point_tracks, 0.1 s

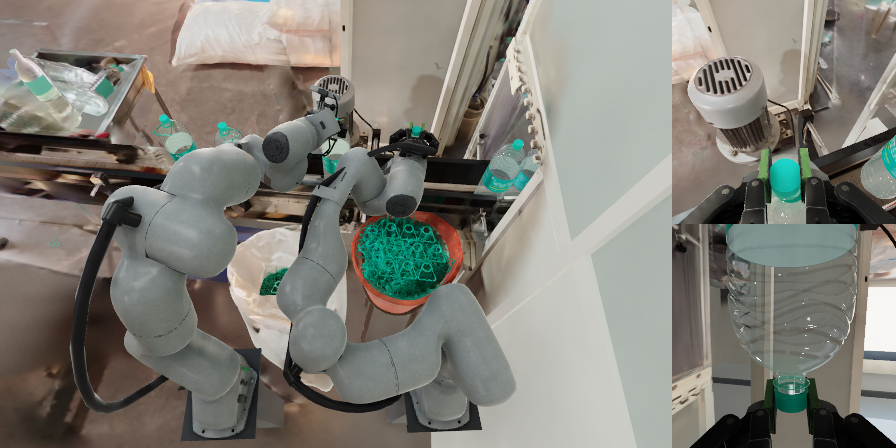R 234 -277 1101, 25 -69 68, -97 -18 17, 28. L 0 -307 1136, 40 -40 82, 89 38 -24, 26. Camera 1182, -1 -50 -86
0: (412.1, 151.6, 1.019)
1: (425.2, 129.8, 1.097)
2: (408.6, 127.5, 1.105)
10: (318.6, 129.3, 1.037)
11: (342.9, 123.8, 1.130)
12: (329.3, 118.9, 1.141)

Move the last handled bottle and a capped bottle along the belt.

0: (400.1, 150.3, 1.016)
1: (405.1, 127.3, 1.099)
2: (398.0, 126.8, 1.101)
10: (304.2, 131.3, 1.026)
11: (324.9, 124.1, 1.124)
12: (318.8, 122.2, 1.129)
